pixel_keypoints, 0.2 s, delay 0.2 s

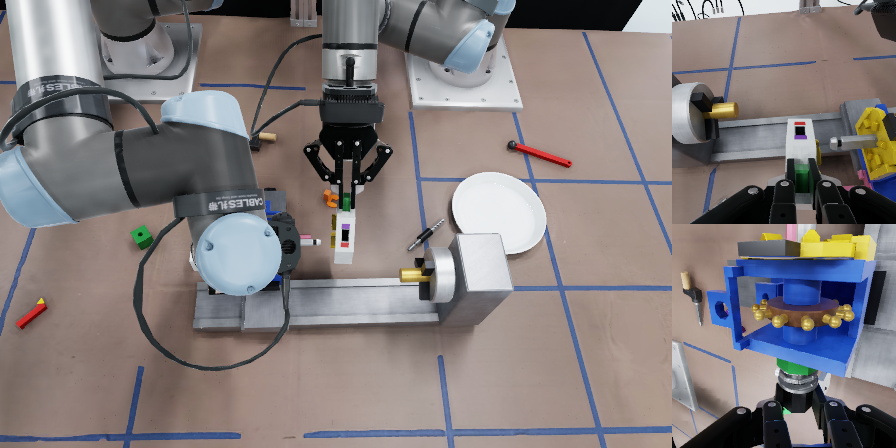R -187 29 725, -33 0 95, 1 100 0, 28. L 16 -37 720, -1 94 35, -100 -2 1, 13. Camera 792, 5 -49 -87

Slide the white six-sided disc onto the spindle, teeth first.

R388534501380519501381539501 L507349507501470496515468497
